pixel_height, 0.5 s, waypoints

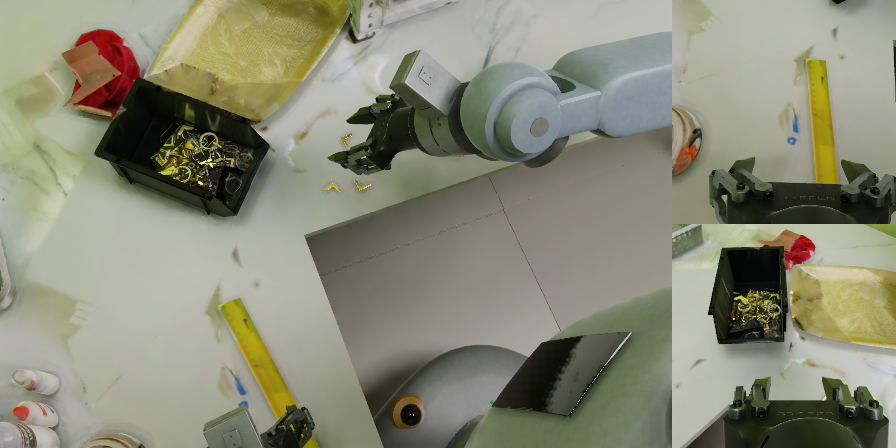R 8 845 396, -55 79 26, 42 -1 91, 57. L -104 898 36, -17 92 34, 90 1 44, 95. Camera 978, 0 95 31, 100 0 0

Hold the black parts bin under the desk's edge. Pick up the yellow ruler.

R270149134496497489499 L288401057493502496501
